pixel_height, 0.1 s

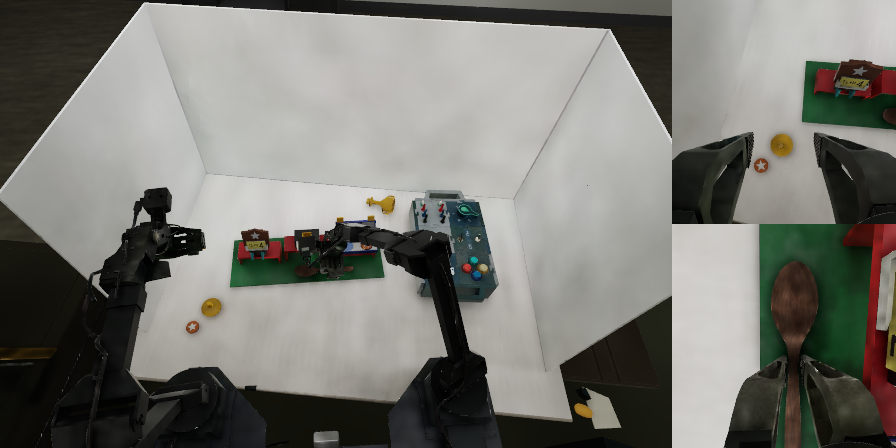R -34 1037 554, -33 94 -2, -8 0 100, 11. L -356 746 454, -8 89 46, 99 1 16, 50. Camera 1059, 0 82 57, 100 -1 0

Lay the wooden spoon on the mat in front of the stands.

R323269022500500500489 L181248313500500500500
